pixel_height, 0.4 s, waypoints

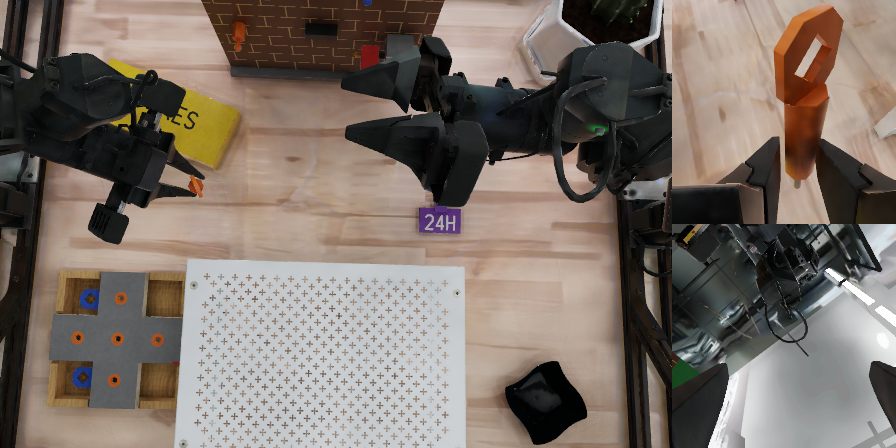R 18 424 165, -99 -12 5, 3 -61 -79, 75. L -175 604 135, 64 75 -17, -36 10 -93, 16. Camera 742, 0 99 14, 100 0 0

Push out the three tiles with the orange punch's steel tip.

R357104318500500500501 L234110116499428481484
